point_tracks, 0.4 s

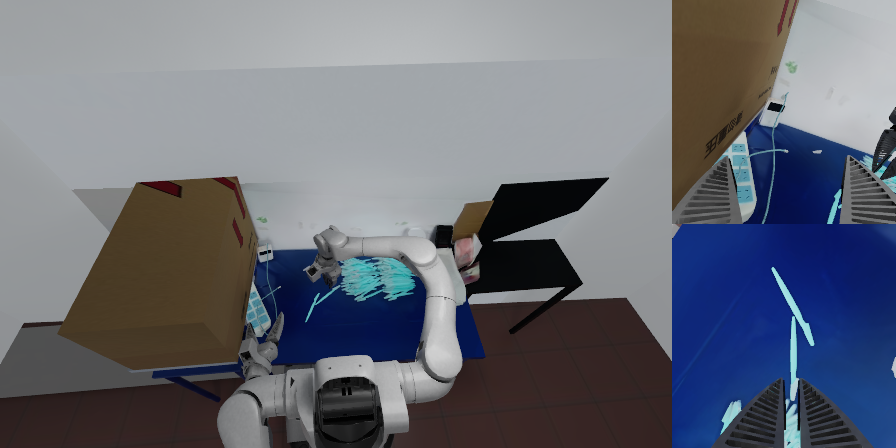R -29 261 1314, 1 62 78, -64 -59 48, 14. L -261 360 1123, -7 -51 85, 93 -34 -12, 119. Camera 1303, -1 -62 -79
0: (328.6, 270.0, 1.220)
1: (331.8, 286.6, 1.306)
2: (326.8, 281.2, 1.322)
10: (261.6, 348.4, 1.020)
11: (283.0, 314.9, 1.114)
12: (249.3, 326.0, 1.131)

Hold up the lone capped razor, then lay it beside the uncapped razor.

0: (327.0, 274.0, 1.245)
1: (330.4, 289.8, 1.331)
2: (325.4, 284.5, 1.347)
10: (261.6, 348.4, 1.020)
11: (283.1, 314.9, 1.114)
12: (249.2, 326.0, 1.131)
